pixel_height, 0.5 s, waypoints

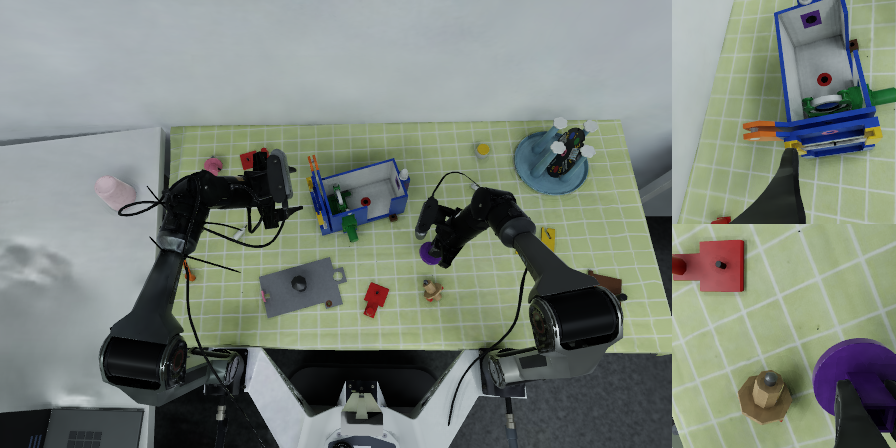R 173 914 259, -30 95 -11, 35 21 91, 18. L -130 754 338, 58 75 32, 15 29 -94, 70. Camera 999, -5 94 33, 100 6 0

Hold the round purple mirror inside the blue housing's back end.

R385235142467554539486 L294191243500502501501
